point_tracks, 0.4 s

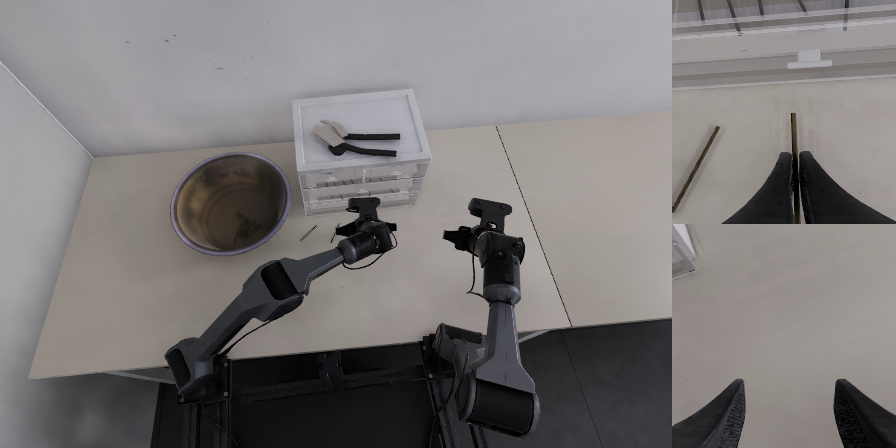R 329 36 865, 16 -5 99, 97 21 -15, 50. L 74 3 1051, -10 -13 99, 99 -6 9, 3. Camera 988, -2 -46 -89
0: (487.4, 244.2, 0.747)
1: (459.8, 236.0, 0.870)
2: (489.9, 242.2, 0.860)
10: (369.6, 231.1, 0.932)
11: (365.9, 224.7, 1.052)
12: (357.8, 225.2, 1.050)

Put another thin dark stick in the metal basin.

0: (487.4, 244.3, 0.747)
1: (459.7, 236.0, 0.870)
2: (490.1, 242.3, 0.860)
10: (339.8, 215.4, 0.859)
11: (340.3, 215.3, 0.980)
12: (332.9, 215.6, 0.978)
